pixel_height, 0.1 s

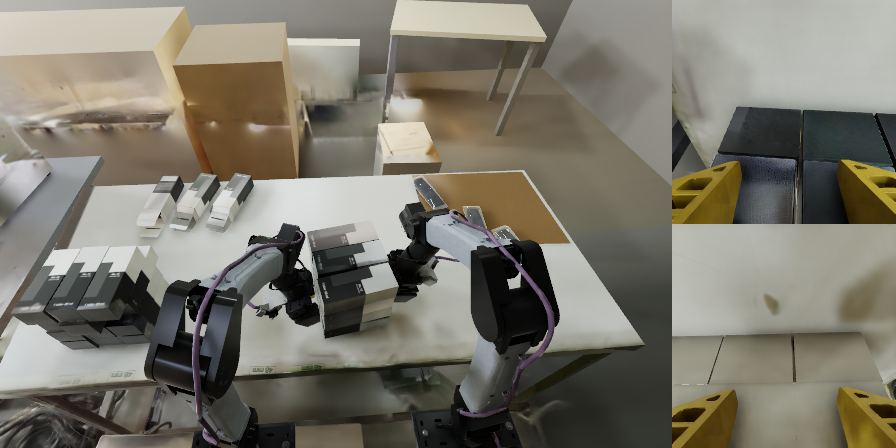R 132 735 422, -38 92 -8, 22 0 -98, 60. L -63 735 366, 36 93 -2, -22 10 97, 60. Camera 810, -1 76 65, 100 1 0

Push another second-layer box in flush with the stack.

R393294049499500498501 L309313046498499501501
